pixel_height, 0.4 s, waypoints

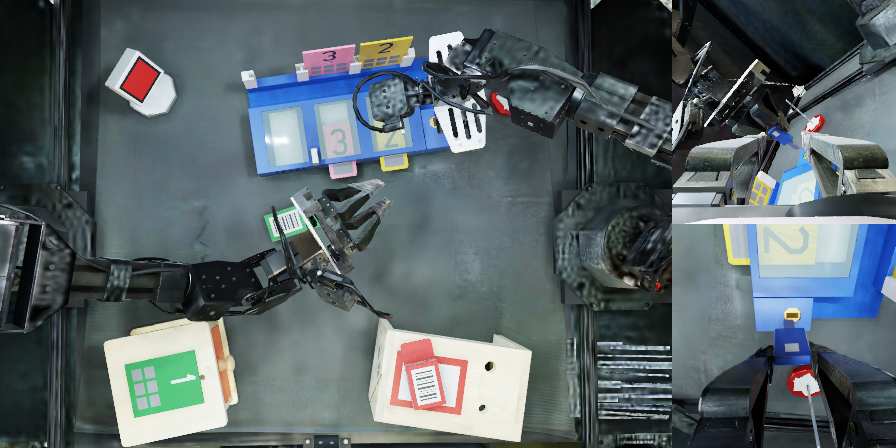R 173 738 196, 2 100 0, -18 0 98, 25. L 74 700 72, 85 2 52, 34 74 -58, 29. Camera 853, 2 100 5, 100 -2 0

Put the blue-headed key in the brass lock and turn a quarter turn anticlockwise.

R446112115500502500488 L375198157450495467499
